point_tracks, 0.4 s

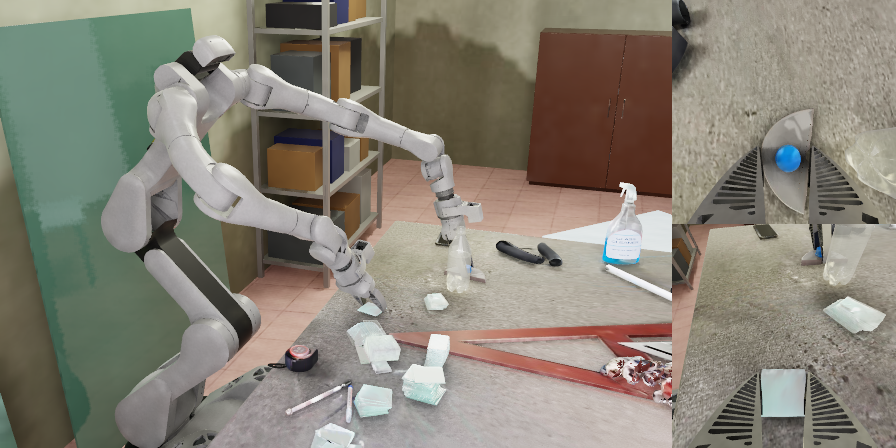R 104 226 1993, 37 54 76, 82 20 -54, 58. L 412 140 2220, 30 93 21, -40 32 -86, 63. Camera 916, 0 -94 -34
0: (358.5, 284.0, 1.901)
1: (361.5, 300.5, 2.014)
2: (384.8, 307.8, 1.972)
10: (456.8, 233.1, 2.194)
11: (463.7, 273.6, 2.184)
12: (470.0, 263.6, 2.255)

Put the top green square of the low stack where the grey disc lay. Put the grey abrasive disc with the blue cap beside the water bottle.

0: (358.4, 284.0, 1.901)
1: (359.1, 299.7, 2.018)
2: (387.2, 308.5, 1.967)
10: (456.9, 233.3, 2.193)
11: (463.2, 275.1, 2.174)
12: (470.9, 262.5, 2.264)
